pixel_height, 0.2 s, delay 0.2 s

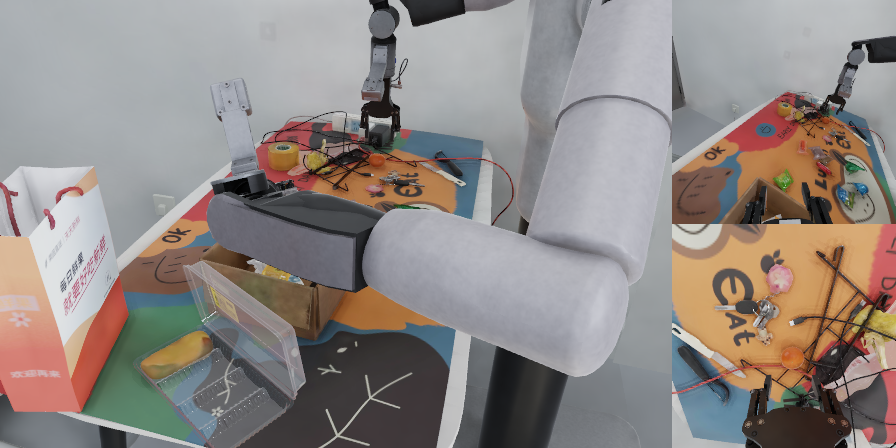R 106 482 1274, 0 100 0, -96 0 28, 55. L -108 386 762, -6 40 92, 97 -20 15, 48. Camera 570, 0 50 87, 100 0 0

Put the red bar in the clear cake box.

R380133087500500500501 L319161176503553544499
